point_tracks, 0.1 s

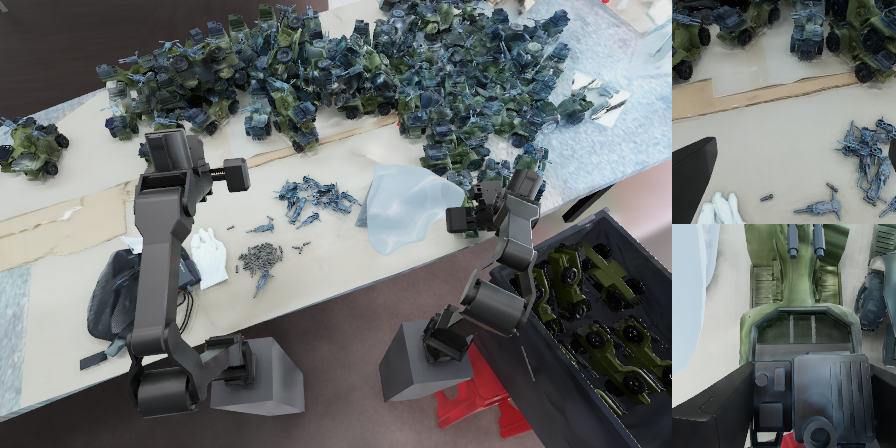R 357 -16 917, -1 -3 100, 100 -8 1, 45. L -266 -111 744, -7 -37 93, 99 -11 3, 86. Camera 882, -2 -49 -87
0: (495.8, 218.5, 0.797)
1: (461.8, 218.9, 0.917)
2: (486.7, 217.0, 0.918)
10: (191.1, 186.4, 0.632)
11: (234.2, 168.6, 0.745)
12: (183.3, 173.6, 0.742)

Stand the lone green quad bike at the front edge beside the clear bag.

0: (495.4, 219.4, 0.798)
1: (456.9, 220.1, 0.918)
2: (490.9, 217.5, 0.919)
10: (191.1, 186.4, 0.632)
11: (234.3, 168.5, 0.745)
12: (183.3, 173.6, 0.742)
